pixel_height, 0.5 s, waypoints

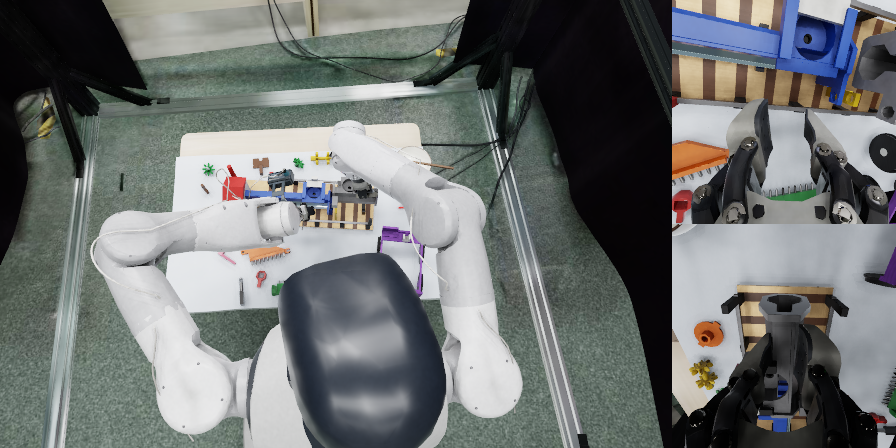R 92 1109 493, 26 97 -2, -3 -1 -100, 19. L -88 1138 443, 21 87 45, 95 -28 11, 29. Camera 1235, 0 94 34, 100 0 0

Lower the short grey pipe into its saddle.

R367194111499500501481 L304211096500500500499
